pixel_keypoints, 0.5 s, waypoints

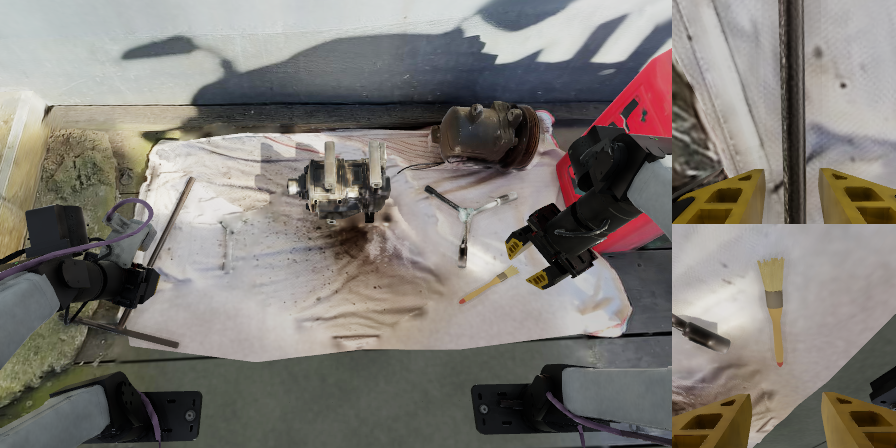R 292 64 645, -27 53 80, 49 79 -36, 36. L -338 94 722, 9 9 99, 96 26 -12, 28. Camera 710, 0 -40 -92

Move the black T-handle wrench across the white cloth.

R747498487676536491701584489 L260585500317586501295576500
